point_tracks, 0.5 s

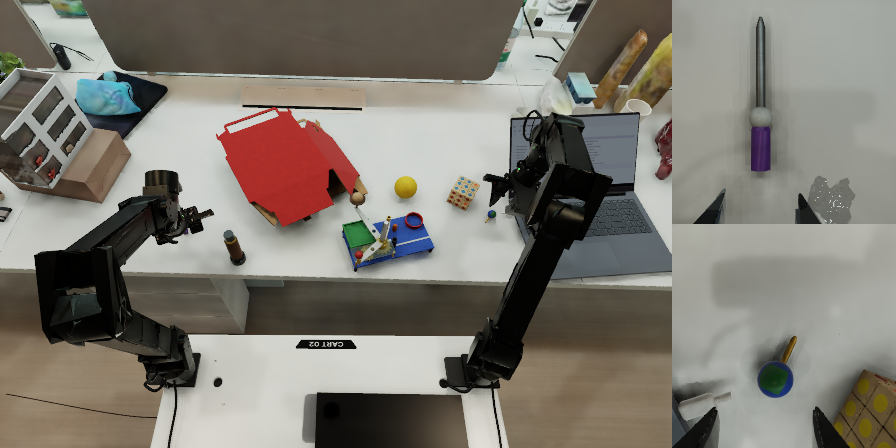R 416 -48 1006, -23 59 78, -96 -24 -10, 46. L -365 13 951, -15 16 98, 93 -32 20, 35. Camera 869, 2 -53 -85
0: (529.8, 172.4, 0.913)
1: (513.0, 208.3, 1.009)
2: (488.8, 201.8, 1.003)
10: (170.7, 221.4, 0.834)
11: (194.7, 225.8, 0.956)
12: (171.7, 233.2, 0.946)

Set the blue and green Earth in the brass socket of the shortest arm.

0: (530.1, 172.4, 0.910)
1: (512.9, 208.6, 1.006)
2: (488.8, 201.9, 0.999)
10: (170.0, 221.3, 0.833)
11: (192.8, 225.7, 0.956)
12: (170.2, 233.0, 0.944)
